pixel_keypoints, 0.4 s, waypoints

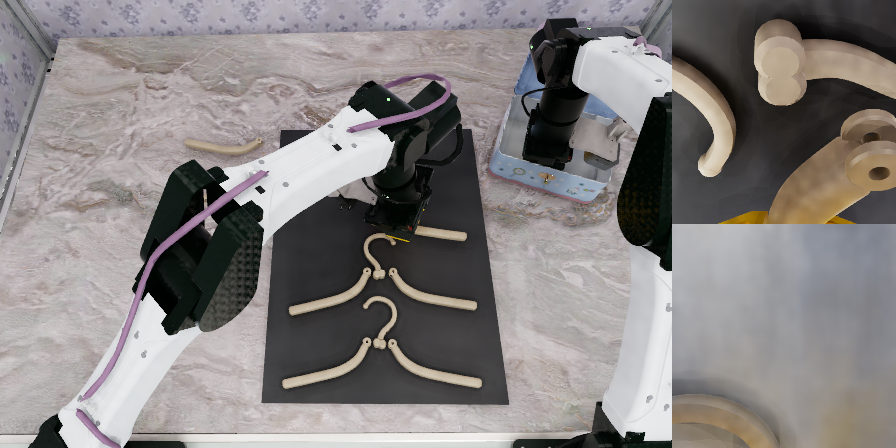R 333 -102 809, 17 43 89, -29 88 -37, 20. L 106 1 745, 24 50 83, 40 -83 38, 12. Camera 704, -2 -44 -90

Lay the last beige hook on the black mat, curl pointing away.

R720339500705390501702425499 L561434488574493488569511494
